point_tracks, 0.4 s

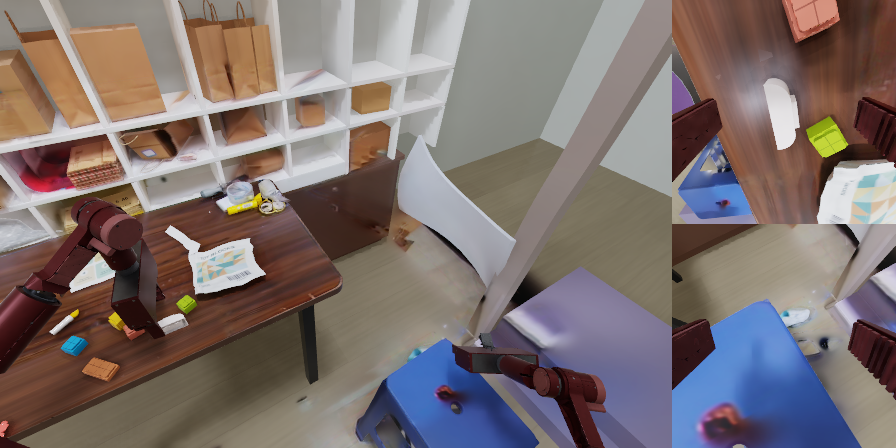R 380 349 886, -4 19 98, 100 4 3, 92. L -399 202 717, -1 74 67, -37 -63 69, 92. Base. Camera 692, 1 -75 -66
0: (495.8, 360.1, 0.769)
1: (453.0, 349.4, 0.885)
2: (492.9, 350.7, 0.888)
10: (136.3, 280.8, 0.636)
11: (158.5, 294.7, 0.755)
12: (157.7, 335.8, 0.678)
base: (0.000, 0.000, 0.000)

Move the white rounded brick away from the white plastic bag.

0: (495.7, 360.1, 0.769)
1: (453.0, 349.2, 0.885)
2: (492.8, 350.6, 0.888)
10: (143.6, 282.0, 0.642)
11: (161.0, 297.3, 0.758)
12: (167.8, 335.6, 0.685)
